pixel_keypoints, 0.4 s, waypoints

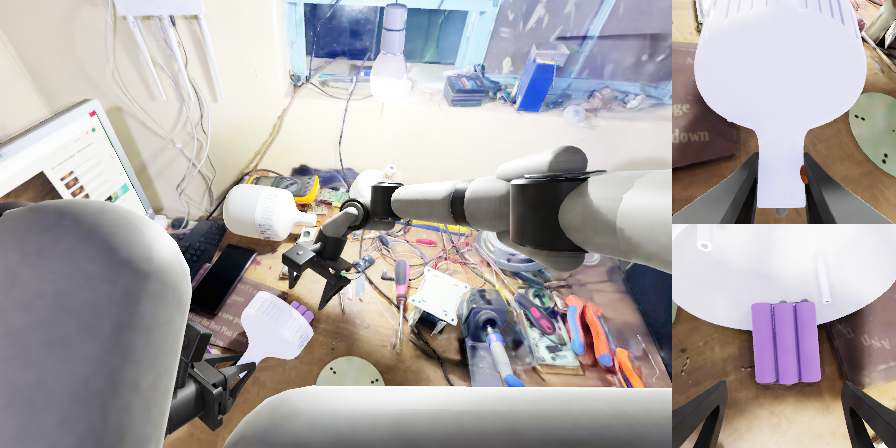R -56 137 648, -39 89 22, -79 -45 42, 73. L -152 232 548, 59 -15 79, 80 22 -55, 27. Base. Camera 617, 0 -70 -72

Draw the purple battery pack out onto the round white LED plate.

R493530506486628510453592505 L338773500413713514405705487 B500500500
